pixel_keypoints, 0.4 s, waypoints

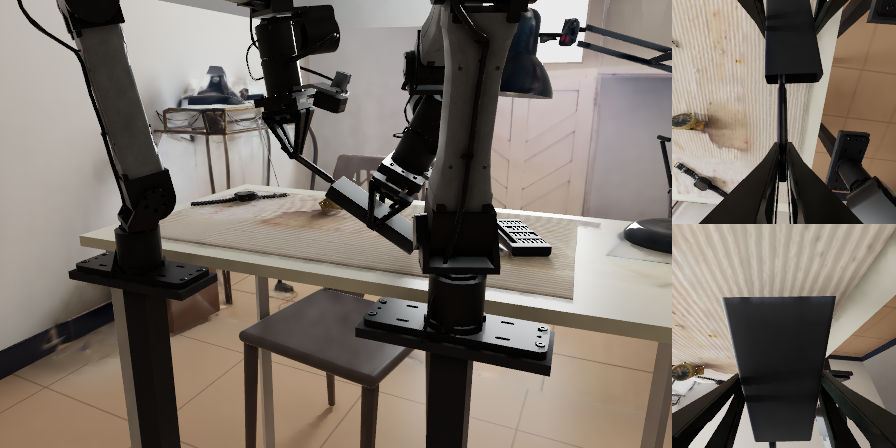R 69 -16 823, -42 80 42, -31 31 -90, 71. L -66 -119 852, 16 96 25, -33 29 -90, 11. Camera 279, 0 -96 -27

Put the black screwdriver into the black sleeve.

R582385500548478478540492523 L458286499469402506473398495
